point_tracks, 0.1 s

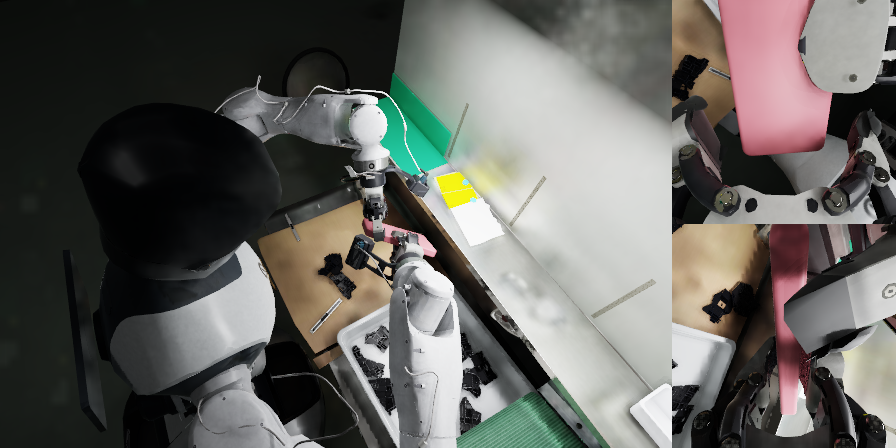R 147 38 850, -2 -39 92, 30 -88 -37, 19. L 98 15 863, 14 92 37, -3 38 -93, 114. Camera 1156, 0 -55 -83
0: (410.3, 266.2, 0.739)
1: (396.8, 247.7, 0.857)
2: (403.0, 233.2, 0.843)
10: (372.6, 180.9, 0.819)
11: (380.2, 242.3, 0.801)
12: (375.9, 219.8, 0.925)

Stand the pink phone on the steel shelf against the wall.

0: (413.2, 268.8, 0.733)
1: (402.0, 247.4, 0.848)
2: (405.4, 239.9, 0.841)
10: (372.1, 176.7, 0.816)
11: (379.8, 238.3, 0.798)
12: (375.5, 216.0, 0.923)
